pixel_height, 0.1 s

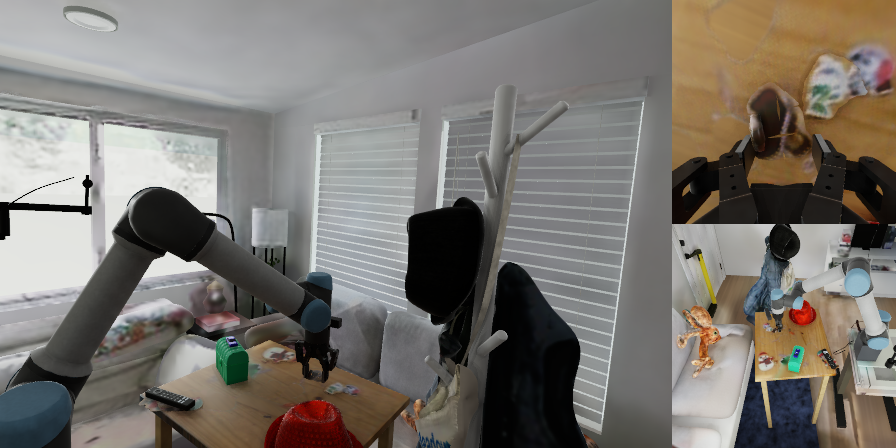R -35 551 1016, 0 100 -1, 92 0 -40, 51. Camera 608, 0 10 100, 100 -5 0

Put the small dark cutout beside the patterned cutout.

R316372065501500499499
